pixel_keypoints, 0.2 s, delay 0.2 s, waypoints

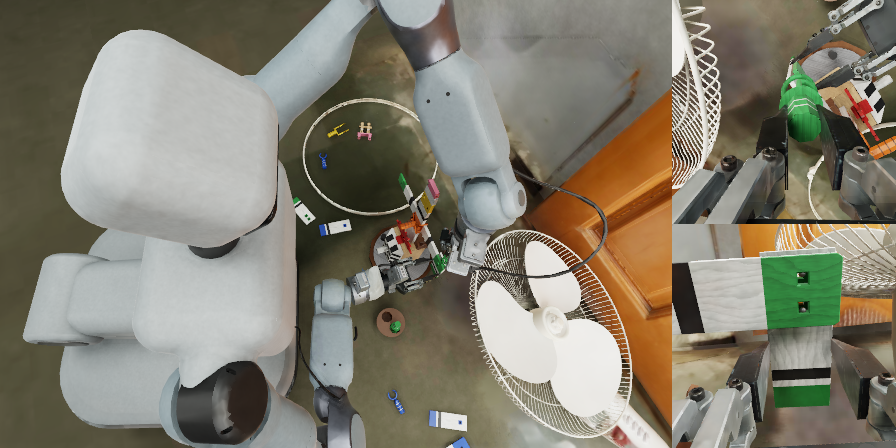R 270 119 1048, 96 -24 17, 29 89 -37, 41. L 274 76 909, 5 39 92, -95 -26 16, 18. Camera 1290, 0 -38 -93

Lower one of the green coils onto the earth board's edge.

R556582500594561494598571508 L627521500610545499618549502
